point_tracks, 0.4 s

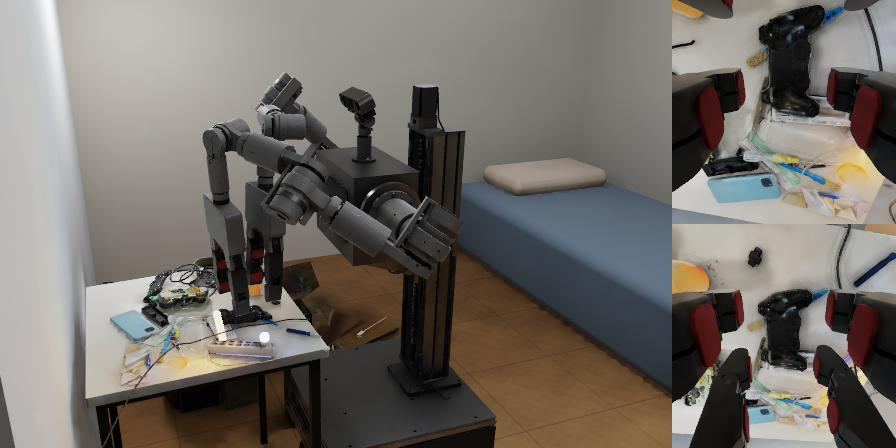R -202 177 1781, -5 96 28, 48 27 -83, 106. L -281 202 1745, 3 90 43, 43 38 -82, 106. Base. Camera 861, 0 -94 -34
0: (264.1, 246.6, 1.747)
1: (254.9, 279.7, 1.833)
2: (272.4, 295.7, 1.728)
10: (228.3, 259.6, 1.693)
11: (240.1, 309.5, 1.693)
12: (226.3, 287.6, 1.796)
base: (0.000, 0.000, 0.000)

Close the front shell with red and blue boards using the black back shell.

0: (264.1, 248.8, 1.749)
1: (254.9, 281.8, 1.835)
2: (272.3, 297.9, 1.730)
10: (228.4, 260.0, 1.694)
11: (240.1, 309.9, 1.694)
12: (226.3, 288.0, 1.797)
